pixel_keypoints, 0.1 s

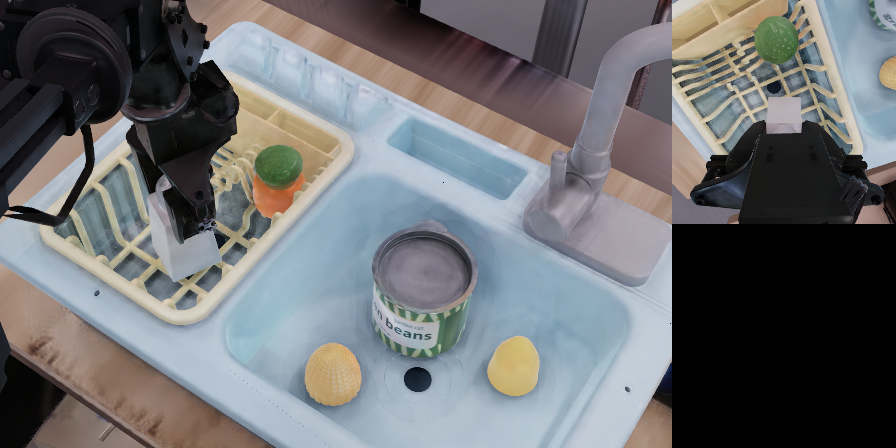R -98 -16 598, 0 59 81, 50 70 -51, 29. Camera 571, 0 -61 -79

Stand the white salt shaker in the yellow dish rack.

R312267515326442508354512514
